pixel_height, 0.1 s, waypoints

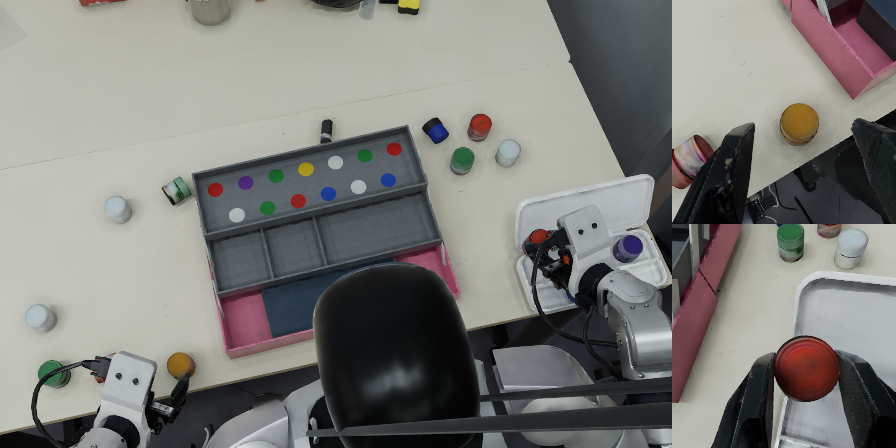R 277 861 331, -38 60 71, 90 5 44, 32. L -220 866 154, 23 64 73, 95 0 -30, 57. Camera 950, 0 92 38, 100 0 0

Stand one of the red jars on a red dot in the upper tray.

R518231115501489510490 L162374084499500500499
